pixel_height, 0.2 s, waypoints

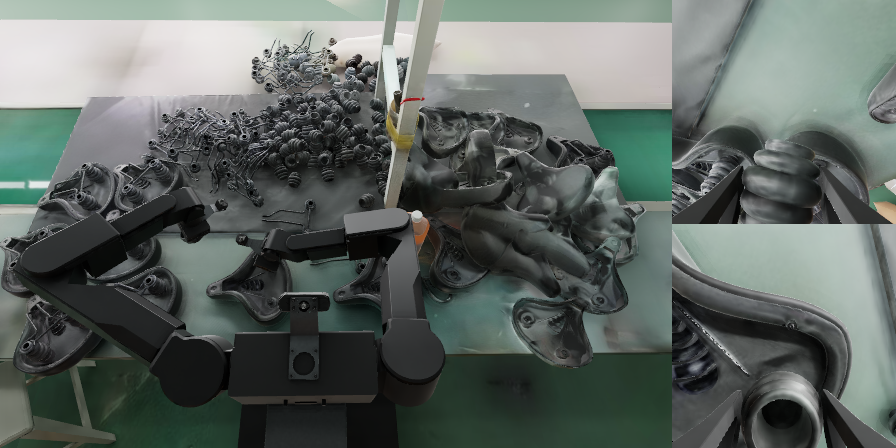R -198 1079 519, -31 94 17, 29 -8 95, 50. L -403 982 557, -24 97 4, 57 17 -80, 47. Camera 1166, 1 86 51, 100 -1 0

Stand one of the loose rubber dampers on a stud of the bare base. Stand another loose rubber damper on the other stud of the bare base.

R267260081500500500480 L193233184500500500483
